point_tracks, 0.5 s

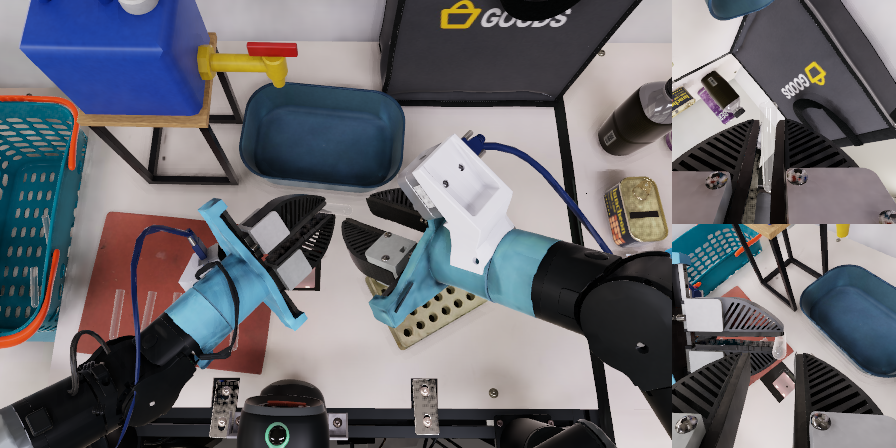R 32 -5 460, -67 -23 70, 65 -63 42, 29. L -20 -13 518, 65 -63 42, -46 -77 -44, 9. Camera 849, 0 -28 -96
0: (476.5, 252.3, 0.375)
1: (352.4, 234.9, 0.449)
2: (383.5, 203.7, 0.470)
10: (237.1, 287.3, 0.468)
11: (311.3, 202.2, 0.512)
12: (323.9, 222.6, 0.524)

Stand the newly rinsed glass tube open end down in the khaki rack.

0: (473.4, 250.1, 0.376)
1: (349.6, 232.3, 0.450)
2: (382.0, 200.7, 0.471)
10: (235.8, 289.9, 0.469)
11: (312.3, 208.7, 0.516)
12: (320.8, 222.8, 0.524)
